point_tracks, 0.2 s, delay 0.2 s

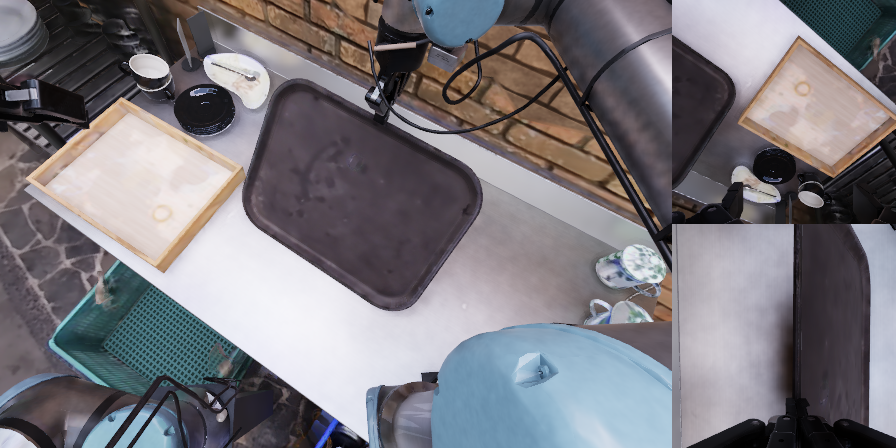R 82 -194 620, -10 49 87, -55 70 -46, 3. L -348 -123 415, -8 -8 99, -100 6 -7, 88. Camera 762, 3 -41 -91
0: (398.5, 54.5, 0.516)
1: (384.6, 112.2, 0.625)
2: (378.4, 119.3, 0.615)
10: (-60.1, 90.8, 0.296)
11: (-1.6, 123.3, 0.411)
12: (93.0, 119.8, 0.419)

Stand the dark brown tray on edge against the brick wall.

0: (412.8, -28.5, 0.484)
1: (408.4, 29.1, 0.602)
2: (402.6, 38.2, 0.600)
